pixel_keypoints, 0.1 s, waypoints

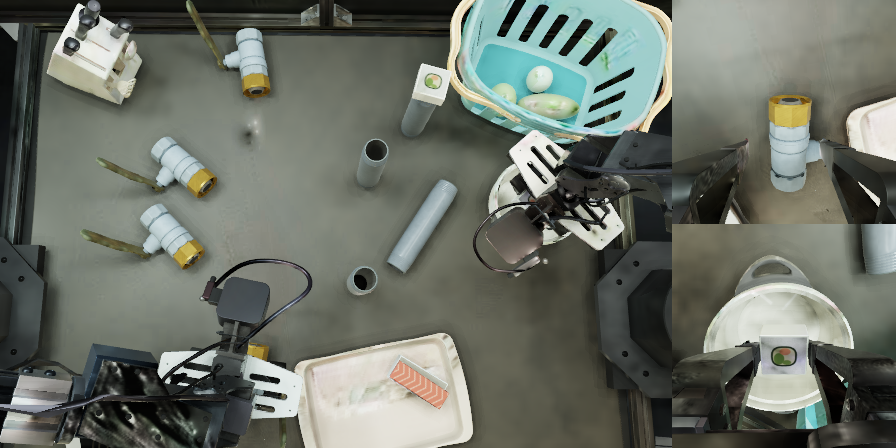R 263 -30 696, -4 12 99, -65 -76 7, 36. L -118 183 650, -2 8 100, 99 17 1, 54. Camera 734, 2 -15 -99

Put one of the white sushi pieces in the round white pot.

R735443531699478527689463524 L387756500434727500379713500
